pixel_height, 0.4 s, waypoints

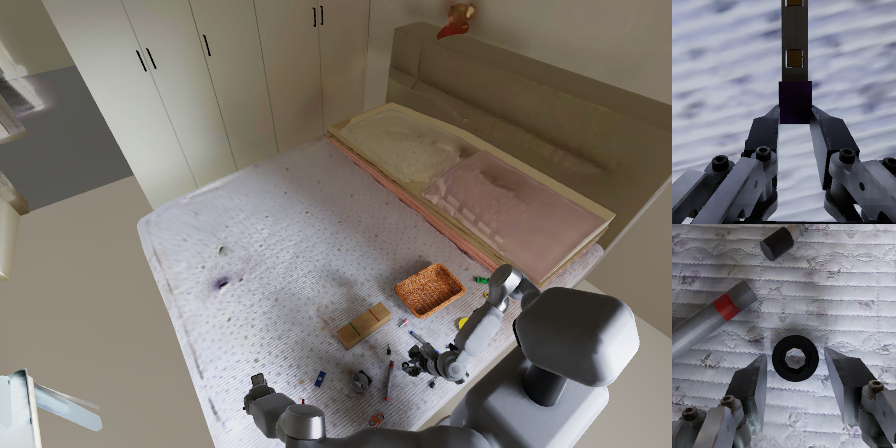R 296 1479 584, -35 87 34, 70 1 72, 41. L -264 1482 437, -9 96 26, 94 -1 34, 20. Camera 1495, 0 73 69, 100 0 0

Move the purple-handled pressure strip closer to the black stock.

R409366034500500500501 L268403030500500500480
